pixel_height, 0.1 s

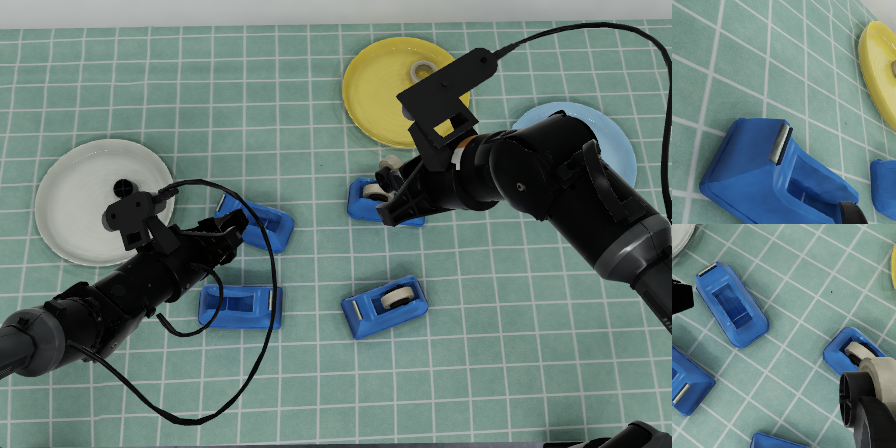R 90 631 294, -38 84 39, 80 9 59, 11. L -110 763 289, 46 54 70, 74 -67 3, 31. Camera 858, 3 93 36, 100 -3 0

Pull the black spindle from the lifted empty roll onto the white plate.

R408176225500500500489 L243212141528517504512
